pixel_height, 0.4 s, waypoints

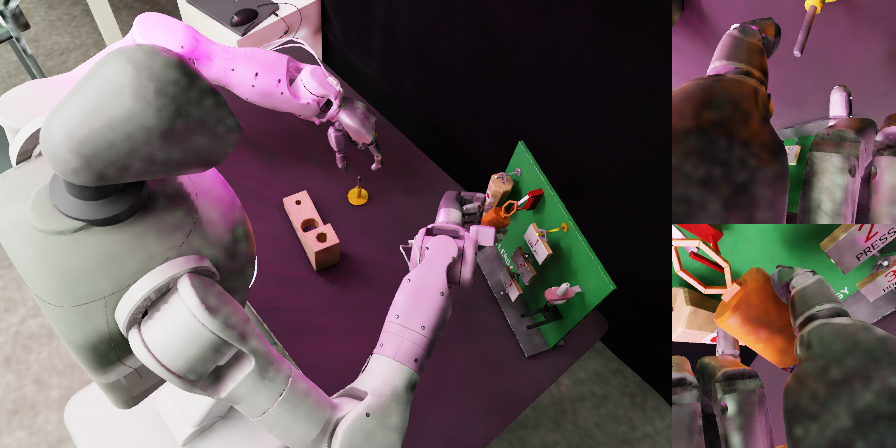R 315 920 558, 92 25 29, 31 -6 -95, 41, tips -52 -71 200, -49 -124 200, -26 -78 97, -6 -81 91, 13 -87 80. L 58 1053 785, 4 97 -25, 99 0 16, 54, tips -56 67 195, -56 132 196, -28 80 95, -8 83 91, 11 89 81. Camera 1156, 0 86 51, 100 0 0

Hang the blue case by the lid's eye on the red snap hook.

R498219236500500500459t500500500i500500500 L359167103500500500503i500500500m500500500r500500500
